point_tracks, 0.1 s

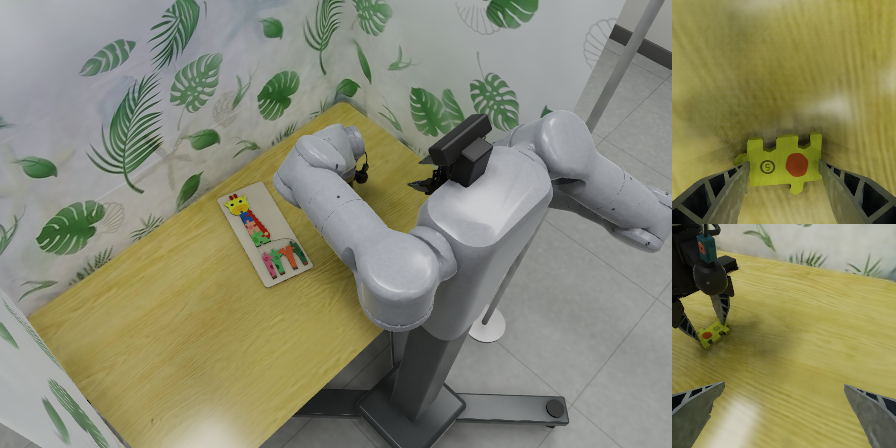R 211 -132 1448, -74 2 68, 44 -74 50, 78. L 8 -35 1507, 0 56 83, 46 73 -50, 47. Camera 1245, 0 -56 -83
0: (457.6, 169.4, 1.367)
1: (409.8, 186.8, 1.423)
2: (423.7, 160.4, 1.473)
10: (339.3, 183.5, 1.408)
11: (344.8, 220.1, 1.490)
12: (333.6, 202.4, 1.523)

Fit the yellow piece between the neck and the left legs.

0: (457.6, 169.4, 1.367)
1: (409.8, 186.8, 1.423)
2: (423.7, 160.5, 1.473)
10: (339.4, 182.2, 1.403)
11: (343.8, 217.3, 1.489)
12: (334.6, 202.8, 1.516)
